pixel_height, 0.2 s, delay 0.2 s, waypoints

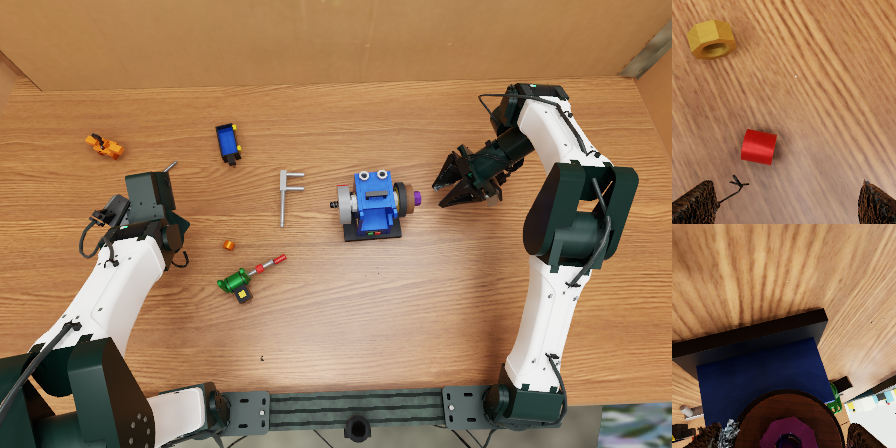R 219 695 339, -67 69 -28, 12 -27 -96, 40. L -346 694 244, -49 82 30, 47 -4 88, 52. Camera 785, 1 93 37, 100 -1 0

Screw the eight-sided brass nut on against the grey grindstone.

R442194090501499500501 L142243072498481511499
